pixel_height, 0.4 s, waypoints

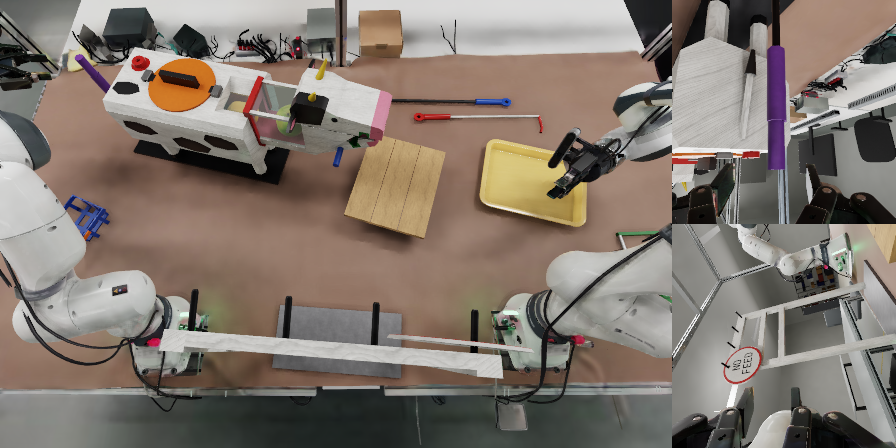R 528 749 367, -81 -18 -56, -2 96 -28, 31. L -787 672 705, 82 42 39, -42 -1 91, 59. Camera 1040, -2 94 35, 100 2 0

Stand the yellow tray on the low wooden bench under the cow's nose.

R589190205513542461499 L045066368500500500499
